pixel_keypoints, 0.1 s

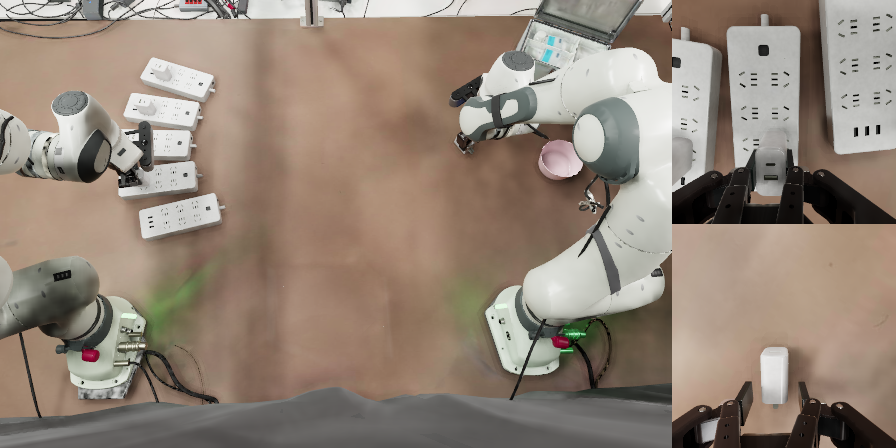R 389 -236 1324, -3 35 94, 83 -52 22, 50. L -540 -128 1242, -2 33 94, 15 93 -32, 29. Camera 1210, 1 -34 -94

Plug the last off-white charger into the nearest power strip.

R646346506622390505642371506 L282399500301435504301425496
